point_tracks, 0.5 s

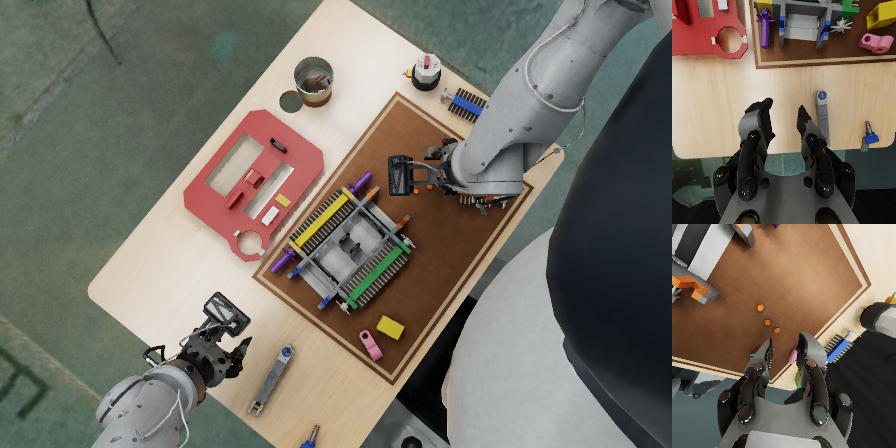R 190 -104 1068, -18 -5 98, -4 -100 -5, 33. L -169 190 973, 36 -29 89, 78 61 -11, 30. Camera 1109, 0 -17 -98
0: (462.8, 165.0, 0.950)
1: (437.9, 182.7, 1.069)
2: (437.0, 154.3, 1.066)
10: (196.7, 371.5, 0.866)
11: (248.0, 344.4, 0.970)
12: (225.9, 325.9, 0.976)

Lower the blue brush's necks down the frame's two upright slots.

0: (476.5, 138.1, 0.966)
1: (451.9, 151.9, 1.088)
2: (458.6, 123.7, 1.080)
10: (180.1, 393.8, 0.856)
11: (233.6, 362.8, 0.959)
12: (210.5, 344.4, 0.965)
